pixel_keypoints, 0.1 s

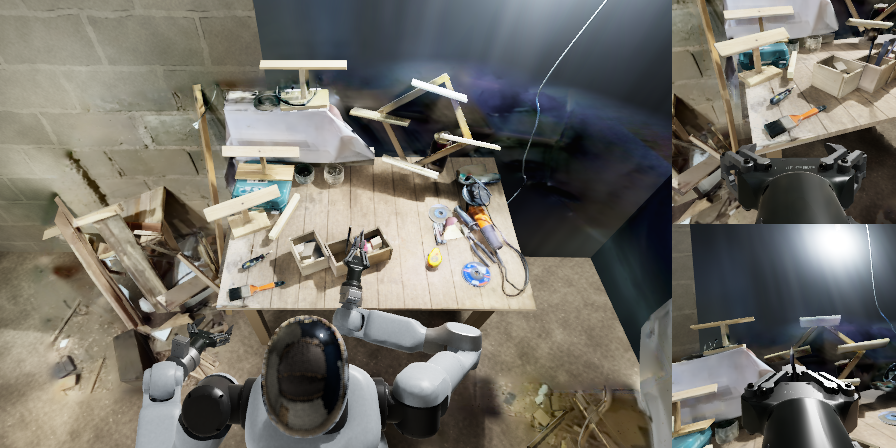R 88 37 1319, 19 -93 31, 97 23 8, 6. L -391 324 1281, 21 -32 92, 96 23 -14, 102. Camera 1369, 0 -56 -83

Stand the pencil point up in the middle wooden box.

R518573520523523521527524520
